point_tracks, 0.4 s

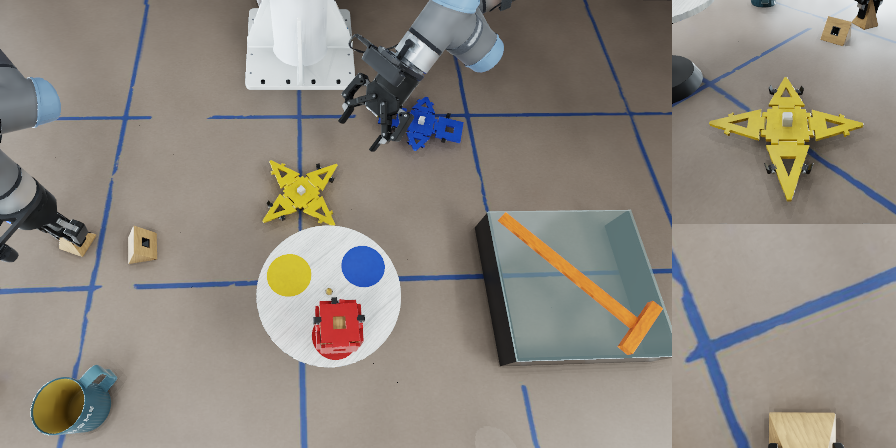R -510 25 828, -5 41 91, -94 -31 9, 40. L 41 -178 887, -56 71 42, -67 -69 27, 88. Camera 819, 5 -41 -91
0: (32.6, 209.3, 0.719)
1: (83.6, 241.9, 0.826)
2: (55.9, 232.0, 0.831)
10: (391.7, 87.4, 0.836)
11: (338.1, 120.6, 0.902)
12: (374.1, 153.9, 0.872)

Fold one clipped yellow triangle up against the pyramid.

0: (25.5, 200.5, 0.694)
1: (69.5, 232.0, 0.802)
2: (59.9, 228.5, 0.804)
10: (391.7, 87.5, 0.836)
11: (338.1, 120.8, 0.902)
12: (374.1, 154.1, 0.872)
